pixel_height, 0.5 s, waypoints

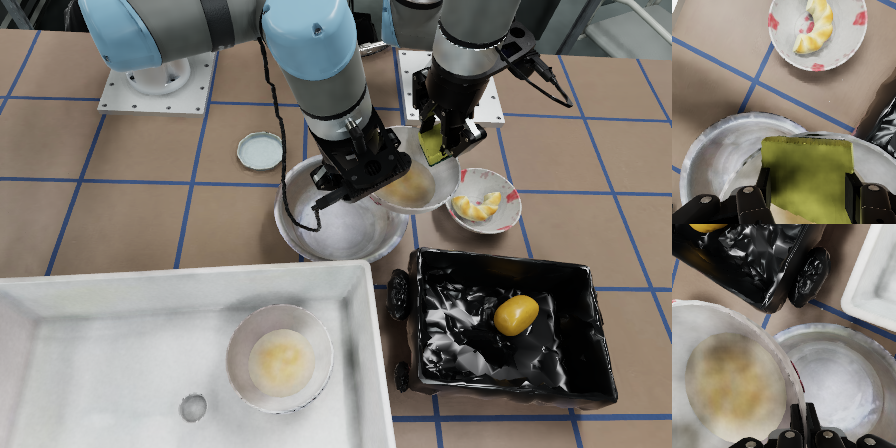R 74 528 376, 27 95 14, -86 31 -41, 6. L 184 505 443, 6 100 7, 48 4 -88, 47. Camera 798, 5 86 50, 100 -6 0

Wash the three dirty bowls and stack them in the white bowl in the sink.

R364184270500500500494 L430144293497504505460
